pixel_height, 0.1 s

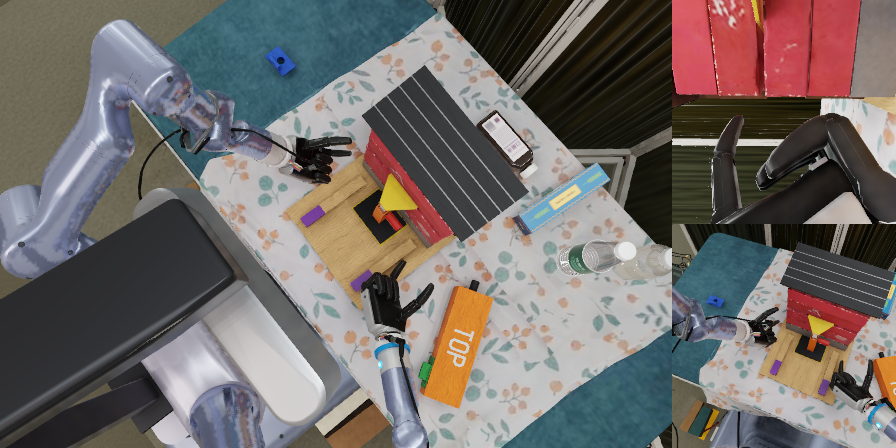R 154 994 56, 78 1 63, -40 78 48, 93, tips -35 39 129, -36 147 138, -33 84 80, -50 84 71, -68 90 65. L 22 976 307, 85 -1 52, 1 100 0, 78, tips 47 44 130, 50 137 139, 39 83 80, 54 85 69, 70 91 59. Camera 1108, 0 99 16, 100 0 0

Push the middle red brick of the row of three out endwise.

R423272124497493482506t500501500i500499500m500500500r500500500 L347149132500500500498t500500500i500500500
